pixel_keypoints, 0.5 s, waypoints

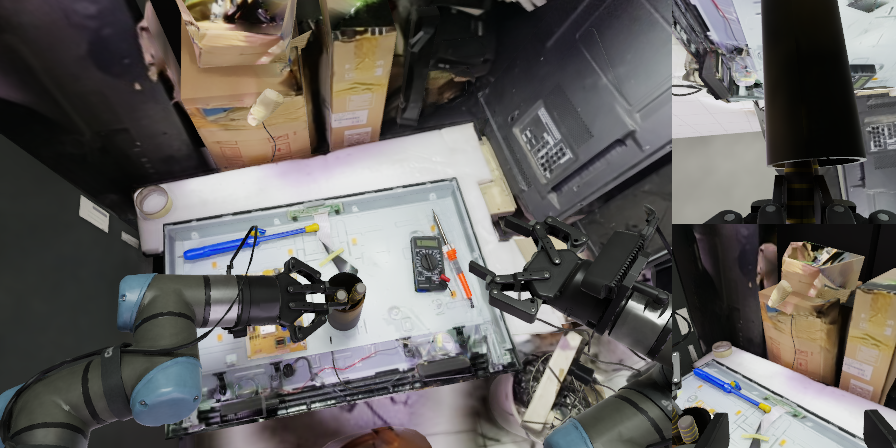R 214 26 591, -70 -43 58, 67 -67 31, 87. L 2 123 696, 87 6 49, -13 -93 35, 20. Camera 921, 0 -42 -91

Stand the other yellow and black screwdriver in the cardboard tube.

R737592500628569499672488502 L434613503500583508505639497
